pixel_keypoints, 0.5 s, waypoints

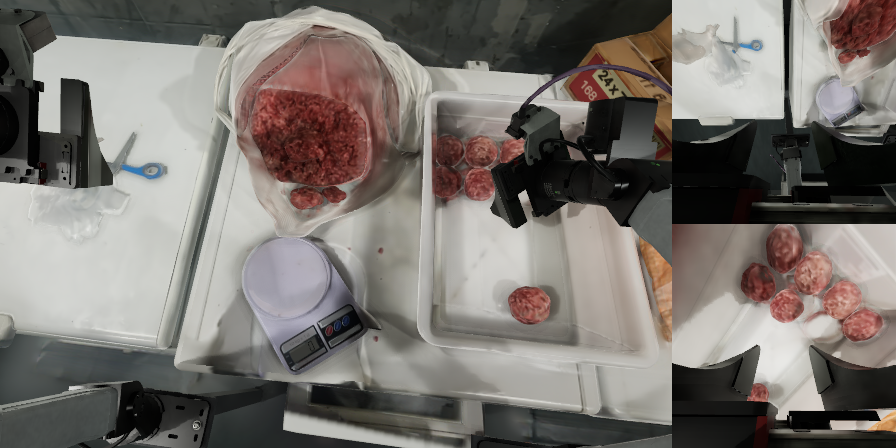R 303 -48 655, -29 -16 94, 84 -51 17, 78. L -305 -62 435, 8 -10 99, 99 12 -7, 87. Camera 691, 0 -37 -93

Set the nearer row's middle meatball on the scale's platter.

R730433539647462522684411535 L130408500
